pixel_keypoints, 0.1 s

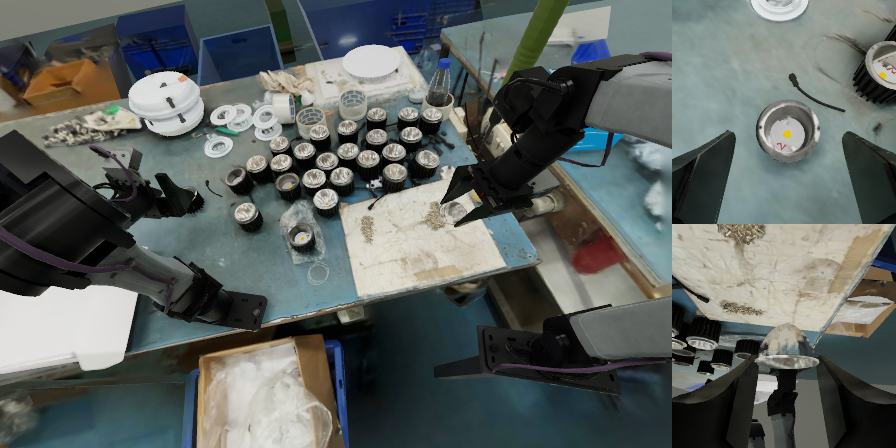R 222 -25 499, -21 51 83, 29 85 -45, 47. L -396 -76 654, 17 -62 77, 98 8 -16, 86. Camera 571, -8 -51 -86

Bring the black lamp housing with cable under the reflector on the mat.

R667418498612469488627510486 L303501504360458501319453503
